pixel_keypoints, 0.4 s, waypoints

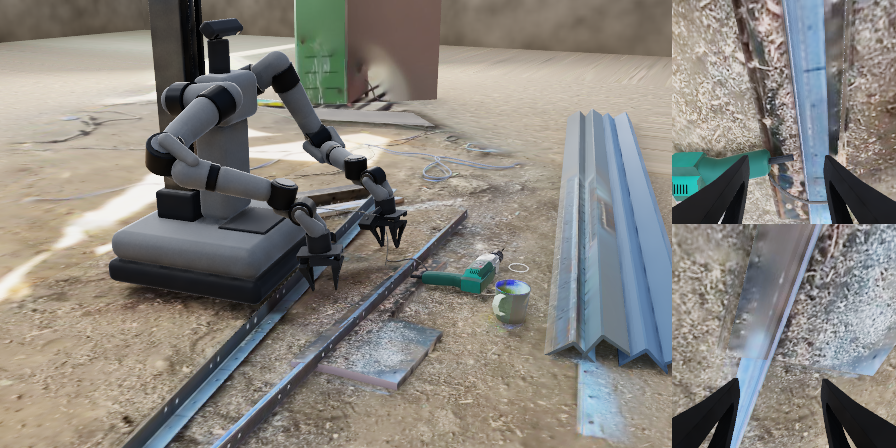R -27 146 1625, 11 95 30, 98 -6 -19, 52. L 150 54 1914, 13 95 28, -80 -7 60, 47. Camera 877, 0 -94 -34

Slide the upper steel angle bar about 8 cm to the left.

R488554486482623490506627479 L550486496545545492563547498
